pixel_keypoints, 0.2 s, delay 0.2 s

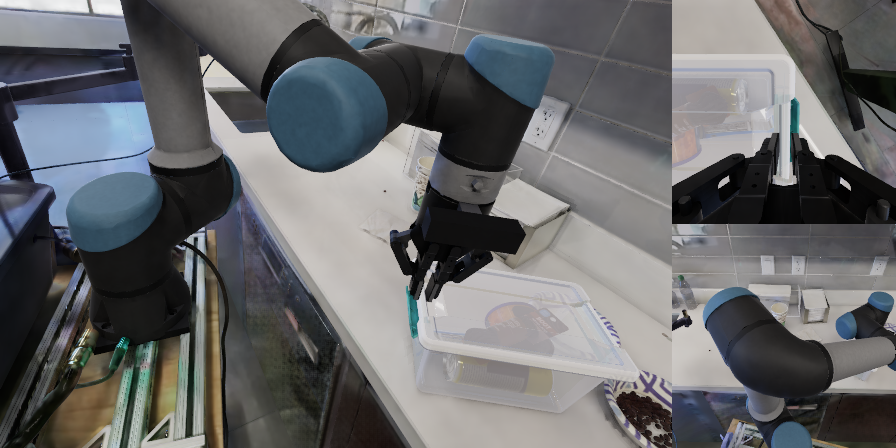R 122 86 482, -12 81 57, -99 -15 1, 13. Camera 478, 12 -81 -57

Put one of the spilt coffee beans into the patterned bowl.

R629430430616557442582549440
